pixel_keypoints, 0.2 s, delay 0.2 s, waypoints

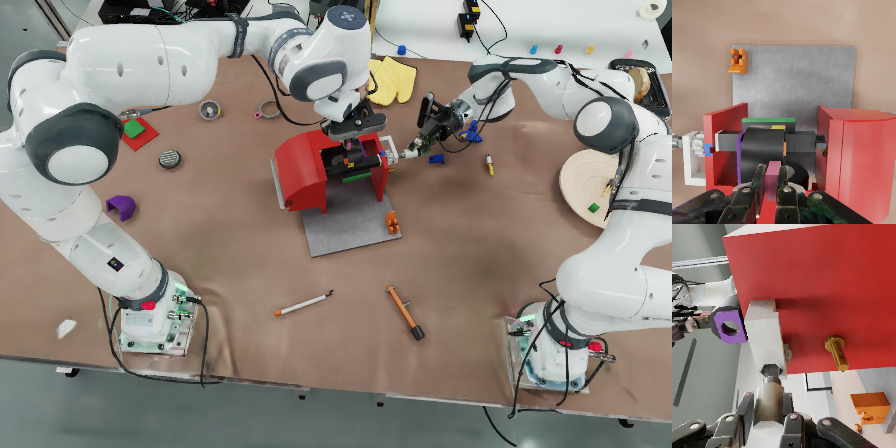R 216 -206 1155, -72 59 -36, -1 50 86, 24. L 29 -206 1011, 3 41 91, -96 26 -8, 10. Camera 1110, 1 -44 -90

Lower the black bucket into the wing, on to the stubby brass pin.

R602360500576388509575396491 L513323512509374510516371510
